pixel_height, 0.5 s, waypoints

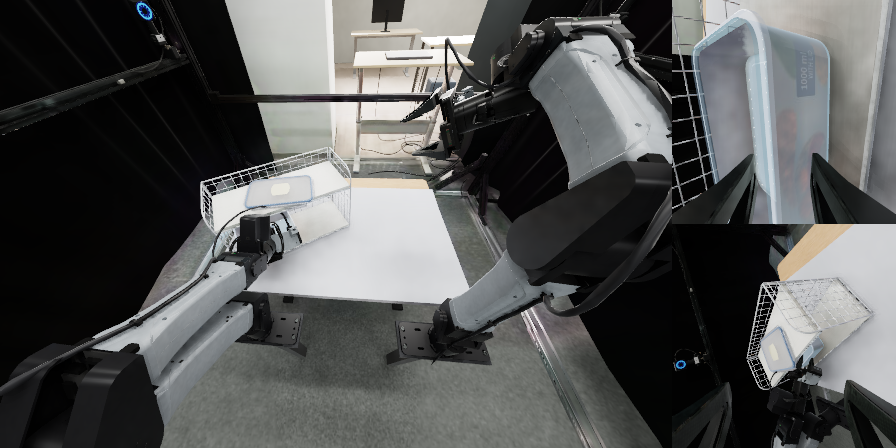R 169 209 430, -74 54 41, 46 84 -27, 78. L -229 506 355, -16 66 74, 29 74 -60, 39. Camera 570, -2 77 63, 100 3 0

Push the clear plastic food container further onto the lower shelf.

R413136360500500500501 L272245091500500499518
